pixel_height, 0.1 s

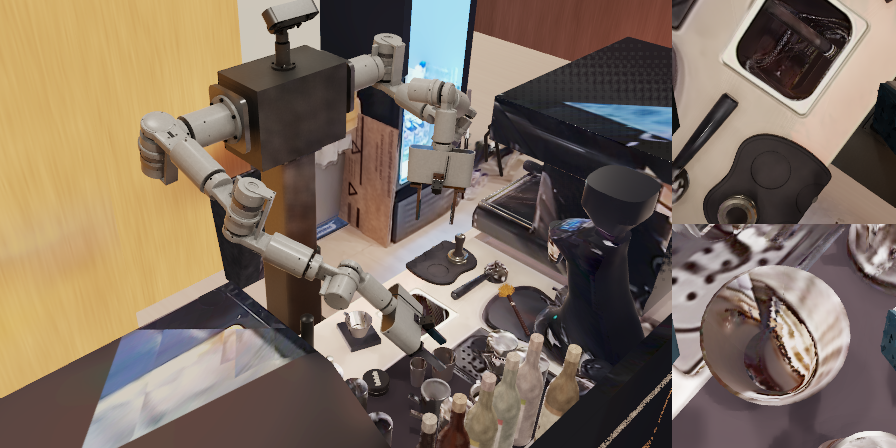R 251 1200 1205, 70 71 -11, -15 -1 -99, 81. L 255 995 1488, -5 97 -24, -97 0 23, 78. Base. Camera 1282, 0 56 83, 100 0 0

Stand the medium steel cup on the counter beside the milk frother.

R441355073500500500499 L435217287500500500499 B500500500
